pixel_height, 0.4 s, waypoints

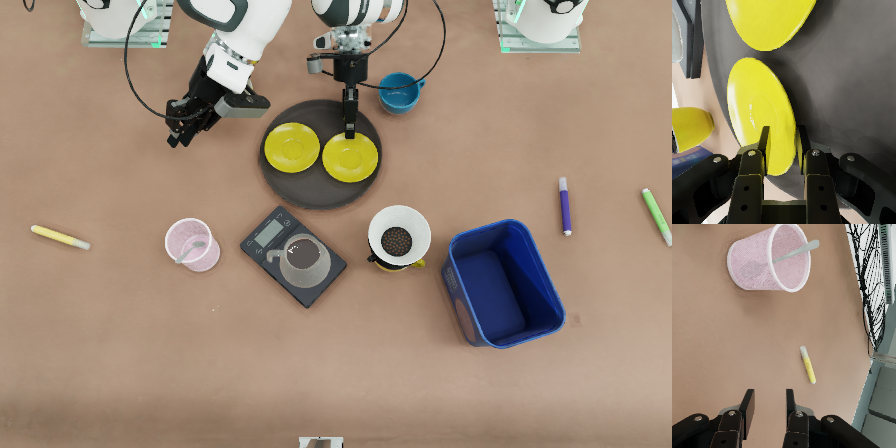R -307 869 468, -58 65 -48, -48 -76 -44, 30. L 30 1009 562, 0 66 -75, 1 75 66, 26. Camera 1038, 0 95 32, 100 0 0

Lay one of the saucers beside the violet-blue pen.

R178138168498496497500 L350132029500500500501
